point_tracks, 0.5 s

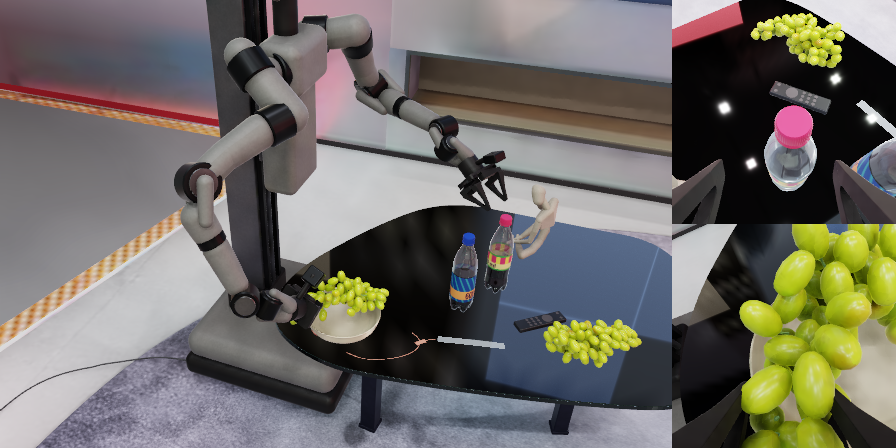R -58 197 1758, 41 -3 91, 78 53 -33, 43. L 419 -59 1836, 54 82 -18, -75 38 -54, 67. Base. Camera 1247, 0 -83 -56
0: (290.7, 308.6, 1.648)
1: (303.2, 295.0, 1.768)
2: (322.5, 309.3, 1.748)
10: (469.2, 164.9, 1.858)
11: (484.8, 207.8, 1.813)
12: (505.7, 195.9, 1.860)
base: (0.000, 0.000, 0.000)

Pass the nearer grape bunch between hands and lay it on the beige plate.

0: (291.4, 316.1, 1.662)
1: (310.0, 305.8, 1.775)
2: (317.6, 311.5, 1.767)
10: (478.9, 182.8, 1.850)
11: (494.4, 226.4, 1.805)
12: (515.3, 214.2, 1.852)
